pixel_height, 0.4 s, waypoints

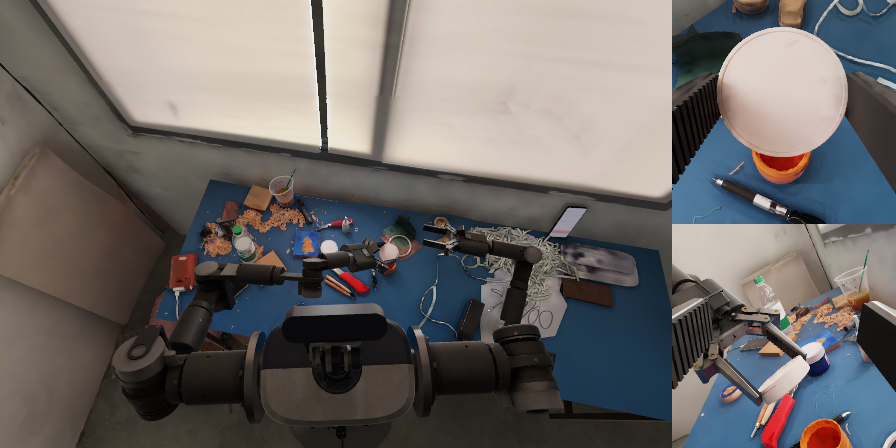R 268 1070 517, -97 1 22, 20 47 86, 73. L 161 1157 490, 72 61 35, 46 -3 -89, 63. Camera 1310, -1 89 46, 100 1 0

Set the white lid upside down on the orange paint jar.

R423234242500500499502 L387256132502501502494
